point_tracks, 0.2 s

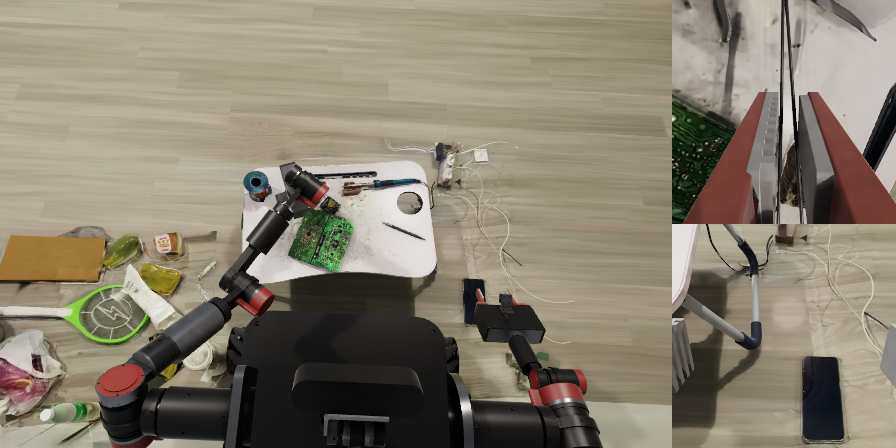R 424 191 1147, 0 -48 88, 100 4 2, 70. L -125 -76 1297, -8 14 99, -29 -95 11, 7. Camera 1248, 1 -37 -93
0: (508.9, 325.2, 1.041)
1: (476.5, 294.1, 1.146)
2: (509.6, 295.3, 1.148)
10: (294.4, 190.7, 1.179)
11: (293.7, 195.1, 1.299)
12: (296.2, 203.4, 1.296)

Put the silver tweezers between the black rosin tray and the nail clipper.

0: (508.9, 325.1, 1.041)
1: (476.6, 294.0, 1.146)
2: (509.6, 295.2, 1.148)
10: (295.8, 192.2, 1.183)
11: (294.4, 196.3, 1.303)
12: (296.4, 203.3, 1.301)
